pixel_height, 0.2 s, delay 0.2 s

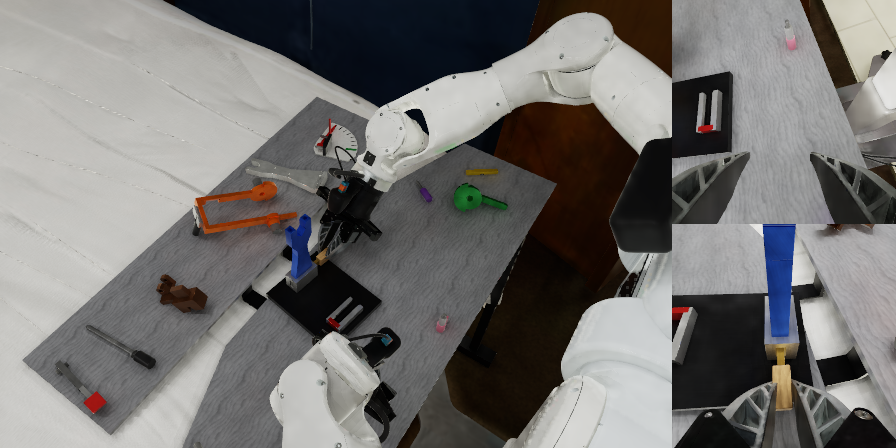R -16 865 630, -49 74 -45, -70 -2 72, 14. L 44 799 360, 25 87 44, 65 19 -74, 50. Camera 1038, 0 78 63, 100 0 0

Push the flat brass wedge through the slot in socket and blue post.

R328251173497497501486 L366373239500500500499
